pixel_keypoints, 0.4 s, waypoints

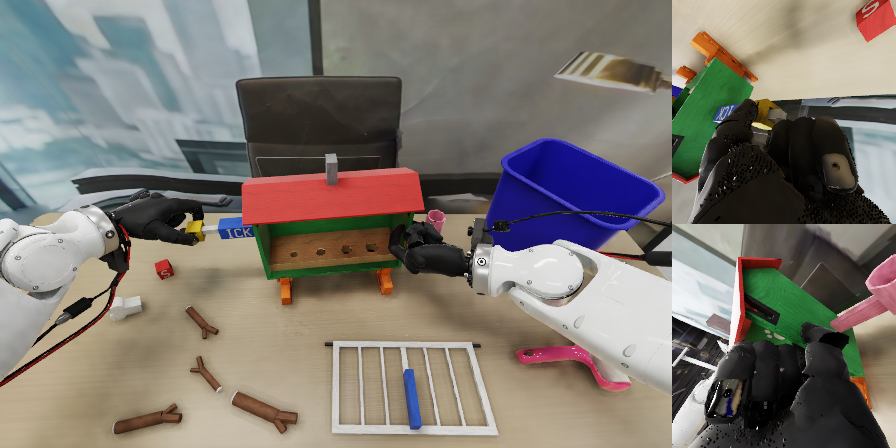R 136 10 616, -10 -52 85, 99 -8 7, 5, tips -12 -145 197, -11 -152 190, -21 -125 110, -6 -125 109, 8 -117 98. L -278 14 620, 71 44 55, -9 -72 69, 29, tips -16 123 206, -5 161 199, -19 123 108, -9 124 94, 8 116 92. Camera 612, 0 -69 -72

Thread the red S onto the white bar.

R589565500564508500574507500t500500500i500500500 L297468502365493510357529491t496496501i497505502r500500500
